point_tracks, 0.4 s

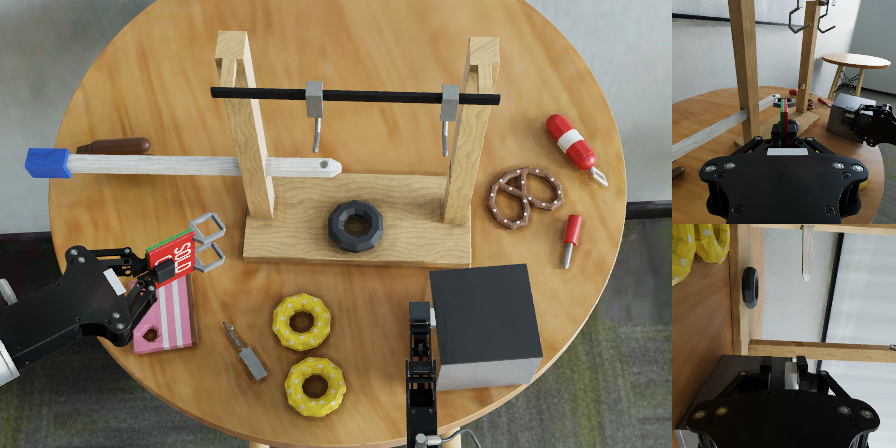R 74 89 860, 2 -90 44, -8 -44 -89, 21. L -148 35 811, 82 -43 38, 57 71 -42, 6. Camera 877, -2 -45 -89
0: (422.6, 461.4, 0.808)
1: (419.5, 332.7, 0.879)
2: (419.5, 316.5, 0.842)
10: (21.9, 334.1, 0.765)
11: (165.4, 277.6, 0.806)
12: (150.2, 255.1, 0.817)

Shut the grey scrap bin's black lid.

0: (422.9, 479.6, 0.801)
1: (419.5, 351.8, 0.880)
2: (419.8, 329.1, 0.827)
10: (21.5, 333.9, 0.765)
11: (163.4, 274.9, 0.807)
12: (151.6, 257.4, 0.815)
